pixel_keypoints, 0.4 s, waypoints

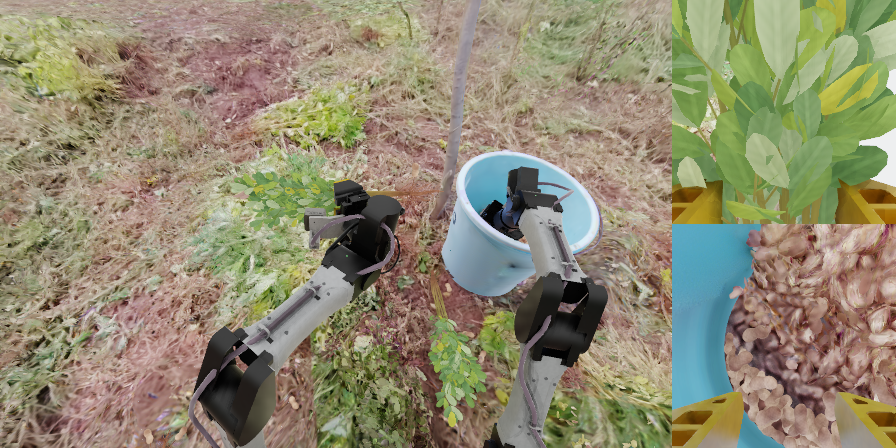R 429 9 932, 11 19 98, 79 58 -20, 46. L 5 -58 738, -39 -61 69, 0 -75 -66, 48. Camera 876, 0 -69 -72

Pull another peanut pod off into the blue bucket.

R691463364662431366686456384 L527512500502451516502469484
